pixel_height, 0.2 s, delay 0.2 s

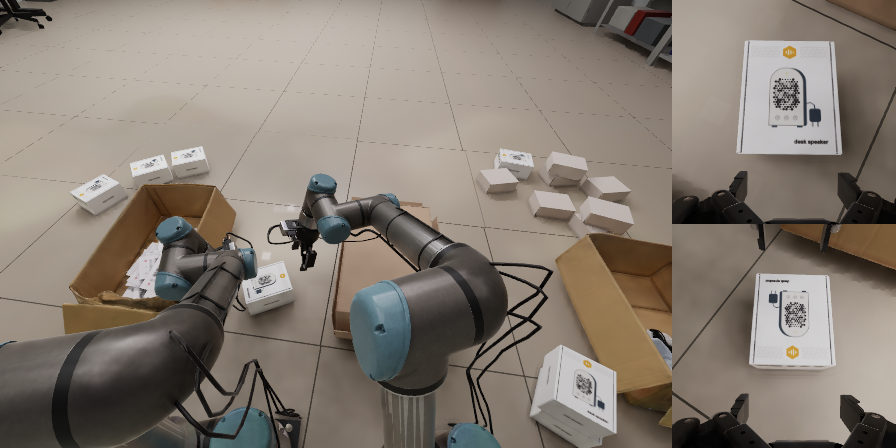R -112 799 596, -27 96 -10, -37 -1 93, 87. L -320 837 516, 22 97 9, 36 0 -93, 88. Camera 948, 1 72 69, 100 -1 0

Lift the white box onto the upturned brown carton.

R296262141498502500500 L233286111500500500500
